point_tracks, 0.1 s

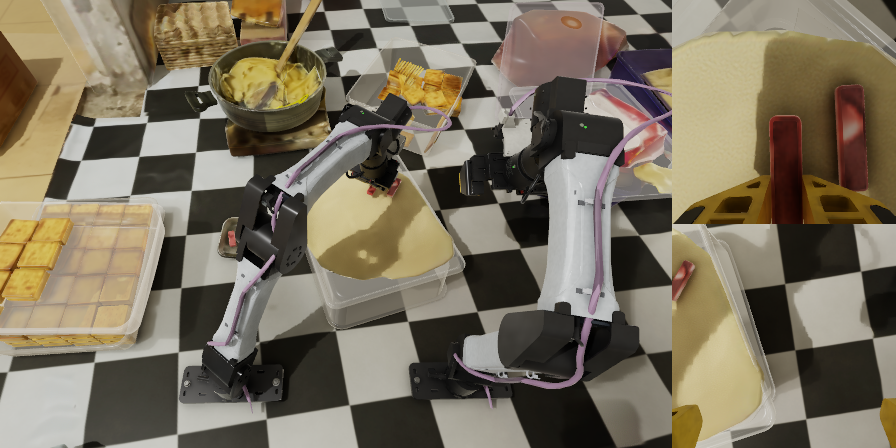R 293 -73 701, -2 12 99, 100 -2 2, 94. L 93 -98 888, 16 26 95, 87 41 -26, 14. Camera 842, 2 -56 -83
0: (532.4, 166.2, 0.582)
1: (466.3, 184.4, 0.699)
2: (528.7, 183.4, 0.702)
10: (372.9, 159.0, 0.774)
11: (383.3, 184.0, 0.884)
12: (369.9, 178.4, 0.893)

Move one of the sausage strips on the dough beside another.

0: (532.4, 166.2, 0.582)
1: (466.2, 184.3, 0.699)
2: (528.7, 183.3, 0.702)
10: (375.6, 162.8, 0.787)
11: (384.3, 186.6, 0.898)
12: (371.8, 181.9, 0.906)
